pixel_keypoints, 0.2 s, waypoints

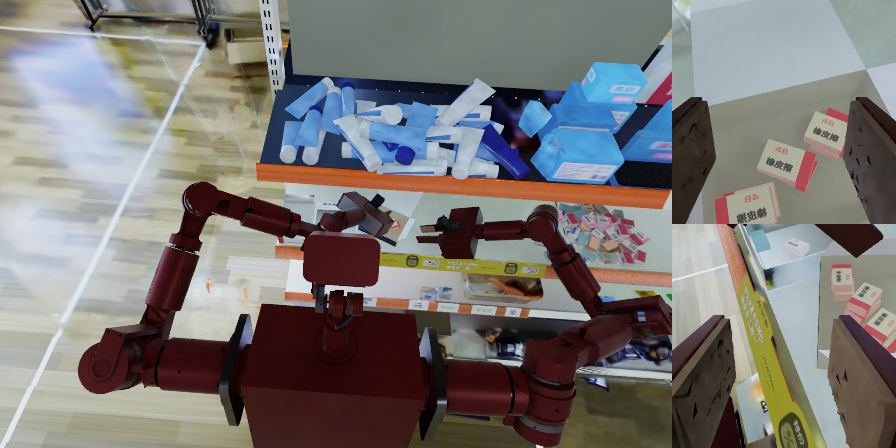R 237 28 1055, -81 6 58, 38 -70 60, 31. L 130 -43 1138, 49 -14 86, 73 60 -32, 43. Camera 1029, 2 -55 -83

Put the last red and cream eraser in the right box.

R631512500585523502589507498 L519488484544490489529474486
